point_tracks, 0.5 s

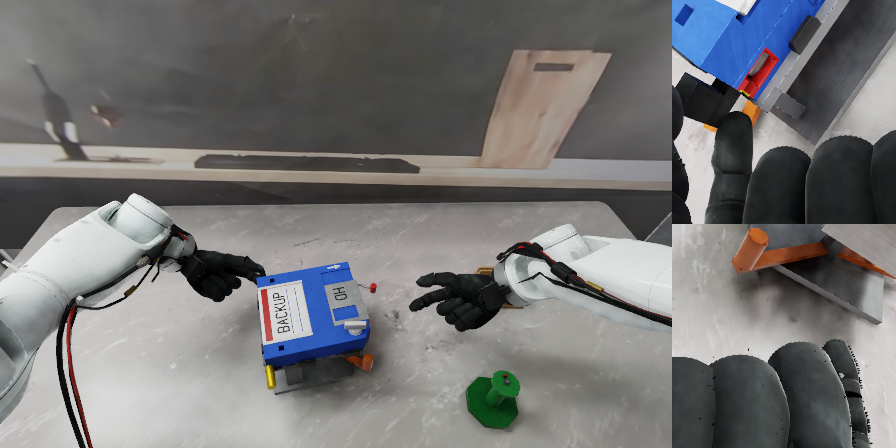R 156 141 674, -98 -15 11, 4 -73 -68, 53, tips -13 -117 190, 3 -181 199, 2 -129 114, 45 -151 89, 21 -128 75. L -156 106 746, 100 3 6, -6 71 70, 26, tips -23 143 204, -22 168 192, -16 130 115, -2 131 104, 11 127 98. Camera 711, 1 -72 -70
0: (486.9, 311.7, 0.661)
1: (416.6, 311.3, 0.699)
2: (424.4, 287.9, 0.650)
3: (-0.013, -0.117, 0.190)
4: (0.003, -0.181, 0.199)
5: (0.002, -0.129, 0.114)
6: (0.045, -0.151, 0.089)
7: (0.021, -0.128, 0.075)
10: (199.9, 274.4, 0.740)
11: (260.5, 282.6, 0.762)
12: (258.7, 268.9, 0.731)
13: (-0.023, 0.143, 0.204)
14: (-0.022, 0.168, 0.192)
15: (-0.016, 0.130, 0.115)
16: (-0.002, 0.131, 0.104)
17: (0.011, 0.127, 0.098)

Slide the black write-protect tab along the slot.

0: (486.9, 311.7, 0.662)
1: (416.4, 311.7, 0.700)
2: (424.5, 287.5, 0.649)
3: (-0.012, -0.117, 0.190)
10: (198.3, 277.6, 0.734)
11: (259.7, 288.5, 0.763)
12: (257.0, 269.1, 0.718)
13: (-0.031, 0.135, 0.207)
14: (-0.028, 0.176, 0.195)
17: (0.011, 0.127, 0.097)
